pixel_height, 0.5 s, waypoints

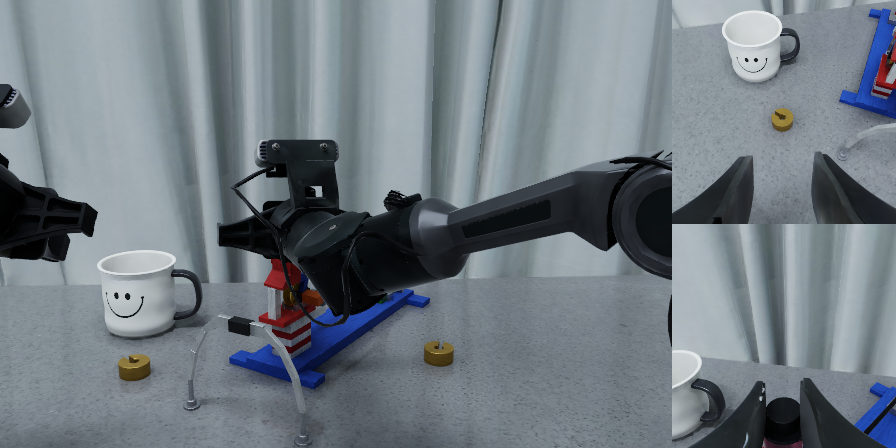R -53 196 736, -28 10 96, 96 3 27, 17. L -246 170 559, 12 57 81, 99 1 -16, 32. Camera 369, 0 27 96, 100 0 0

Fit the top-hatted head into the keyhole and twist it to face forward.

R285222170501501499485 L036242200500500499500
